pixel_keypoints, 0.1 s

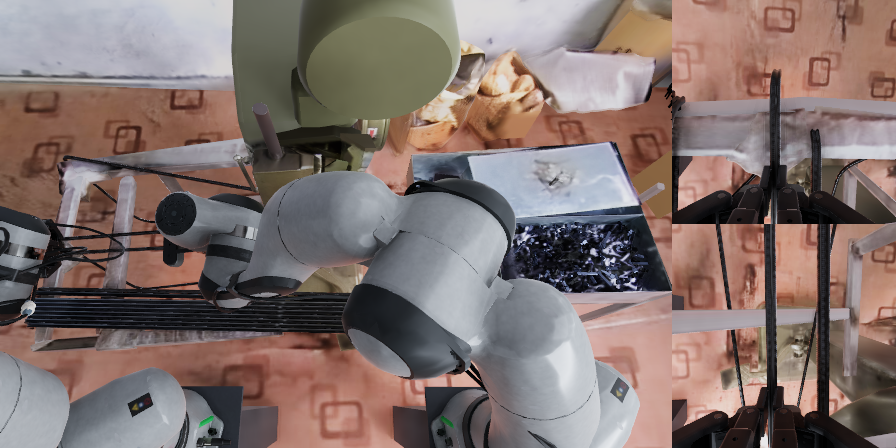R -249 47 994, -1 18 98, -5 -98 18, 9. L -631 67 985, -1 19 98, -5 -98 18, 9. Camera 1130, 0 -38 -92

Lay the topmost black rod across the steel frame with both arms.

R382519503396537503396524502 L198533506233538504232550506
